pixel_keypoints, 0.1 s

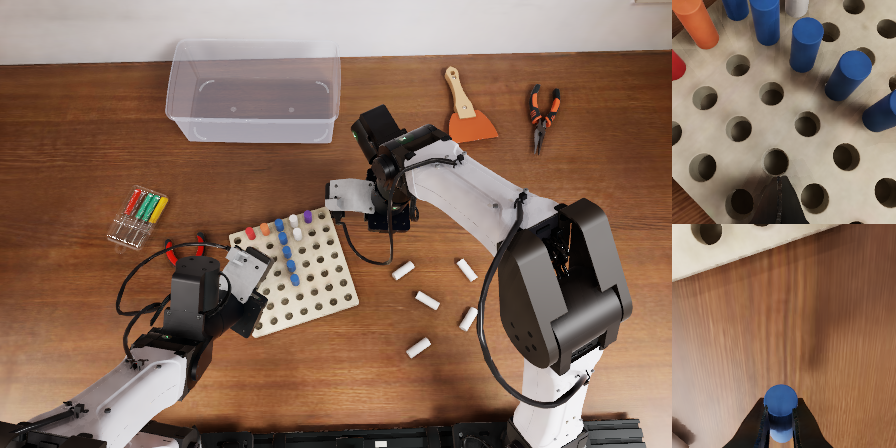R 72 -12 801, -11 31 94, 0 -95 31, 12. L -136 104 780, 33 -23 91, 86 48 -19, 0. Camera 794, 1 -37 -93

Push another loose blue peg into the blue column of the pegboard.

R564507446523542443525525439 L381641506425605507415596507
